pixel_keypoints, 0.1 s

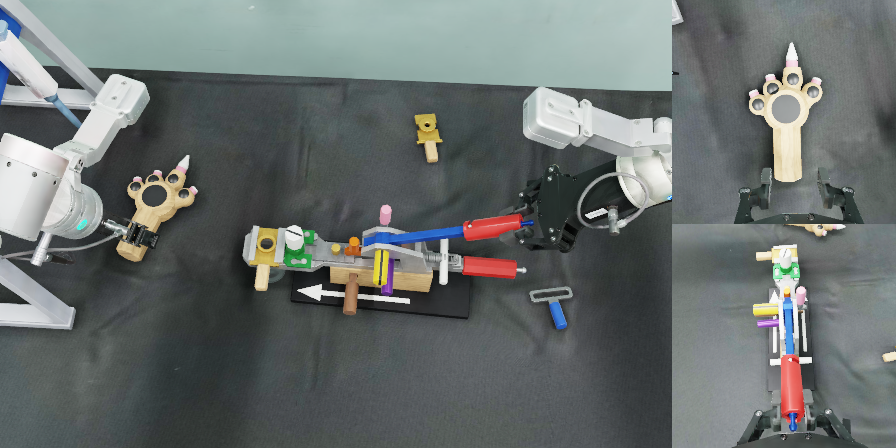R 188 1 874, -66 31 68, 10 -87 49, 20. L -247 7 987, 12 14 98, 93 34 -17, 44. Camera 955, 0 -45 -89

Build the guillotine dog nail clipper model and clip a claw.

R780444500678523501678480499 L252476507314518506269492505
